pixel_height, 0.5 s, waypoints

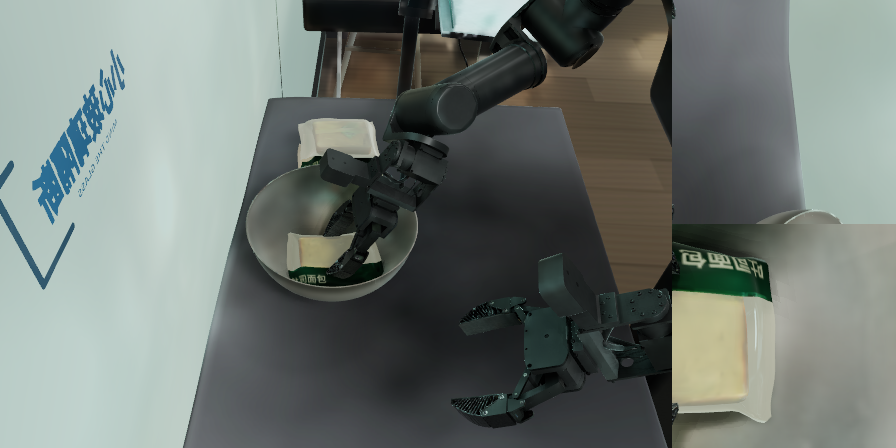R -2 829 707, -53 85 -3, -7 0 100, 78. L 148 677 396, -79 59 17, 21 1 98, 105. Camera 875, 0 73 69, 100 -1 0

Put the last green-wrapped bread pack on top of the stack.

R331249062500500500497
